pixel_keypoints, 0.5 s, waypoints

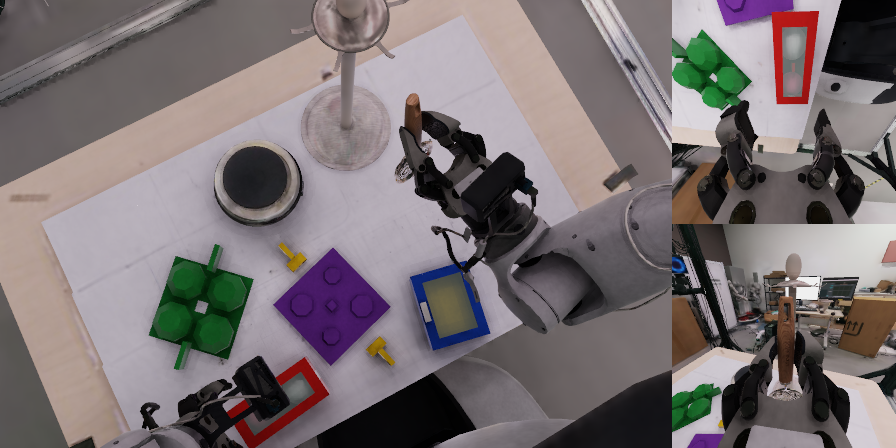R 89 -112 735, -66 -74 -11, 73 -67 12, 23. L -137 263 856, 21 3 98, 57 81 -14, 83. Camera 1024, 0 -18 -98

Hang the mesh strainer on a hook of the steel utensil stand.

R638439496569326474582308470 L359840500420848500375746500
